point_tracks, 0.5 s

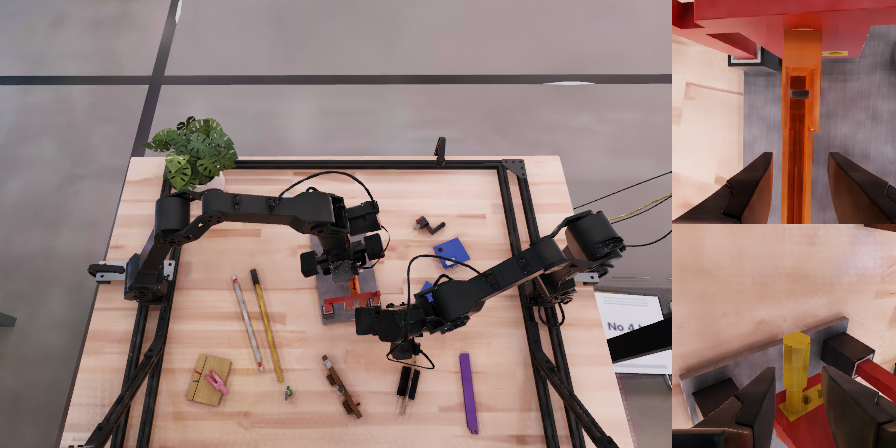R 76 213 962, -57 23 79, -82 -9 -56, 20. L 32 109 987, 28 60 75, -95 26 15, 25. Camera 1029, -1 -43 -90
0: (408.4, 317.5, 0.867)
1: (377.4, 320.2, 0.973)
2: (363.3, 320.9, 0.950)
10: (335.2, 242.3, 0.897)
11: (340.7, 274.7, 0.990)
12: (359.8, 269.8, 0.983)

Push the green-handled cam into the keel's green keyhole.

0: (442.9, 288.5, 0.798)
1: (406.5, 301.9, 0.903)
2: (384.5, 290.1, 0.872)
10: (308.7, 260.3, 0.822)
11: (310.4, 293.2, 0.918)
12: (335.0, 289.1, 0.912)
